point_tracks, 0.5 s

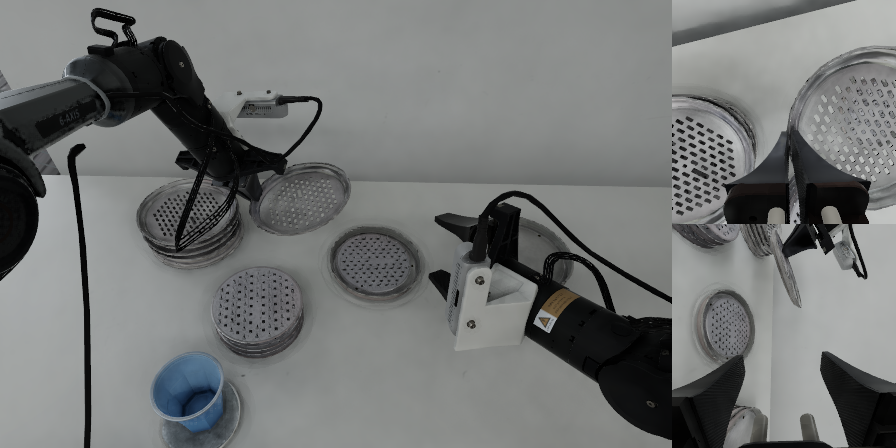R 129 31 467, -52 -38 77, -2 -89 -46, 75. L -125 -48 588, 28 48 83, 93 8 -36, 2. Camera 496, 3 -70 -71
0: (538.8, 306.1, 0.375)
1: (441.9, 284.1, 0.489)
2: (450.5, 214.2, 0.445)
10: (206.5, 137.6, 0.488)
11: (257.9, 191.7, 0.584)
12: (245.2, 191.0, 0.592)

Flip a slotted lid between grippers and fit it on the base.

0: (537.9, 306.1, 0.376)
1: (423.2, 285.3, 0.471)
2: (465.6, 215.0, 0.462)
10: (257.4, 147.8, 0.496)
11: (310.5, 197.9, 0.584)
12: (299.7, 197.0, 0.594)
